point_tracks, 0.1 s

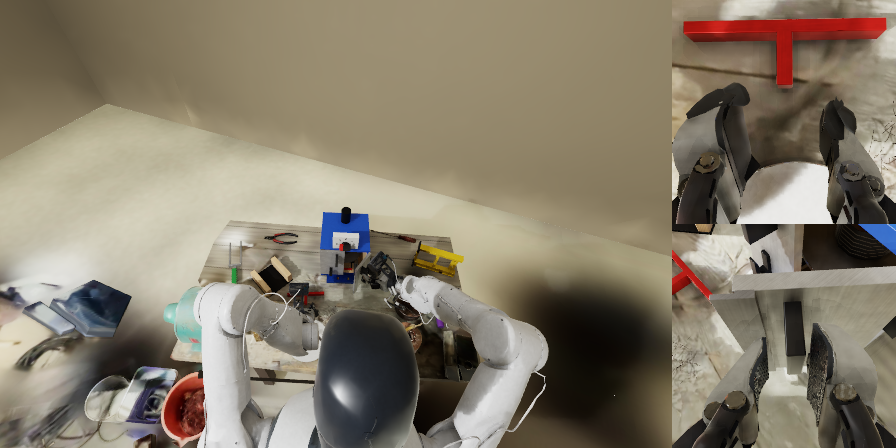R 112 183 1089, -71 -16 68, 63 -58 52, 24. L -117 314 1117, -6 -10 99, 100 -3 6, 39. Camera 1106, 2 -65 -76
0: (393.6, 282.8, 1.007)
1: (362.9, 277.3, 1.078)
2: (369.7, 269.4, 1.100)
10: (303.7, 319.7, 0.998)
11: (313.0, 306.0, 1.119)
12: (297.4, 306.7, 1.115)

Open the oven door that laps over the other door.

0: (393.6, 285.9, 1.000)
1: (360.1, 281.4, 1.066)
2: (374.9, 267.1, 1.107)
10: (303.7, 319.8, 0.998)
11: (313.2, 306.1, 1.119)
12: (297.3, 306.8, 1.115)
